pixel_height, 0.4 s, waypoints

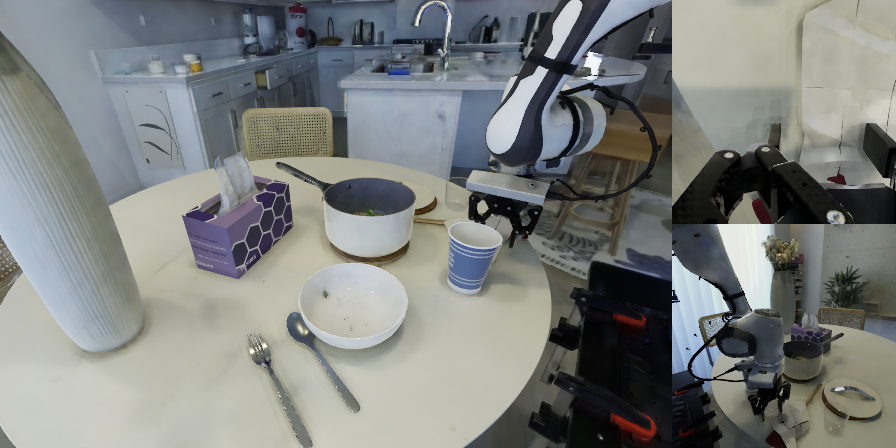R 354 416 641, 2 100 0, -80 2 60, 60. Camera 435, -1 50 87, 100 2 0

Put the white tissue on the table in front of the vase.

R494241013500501502494
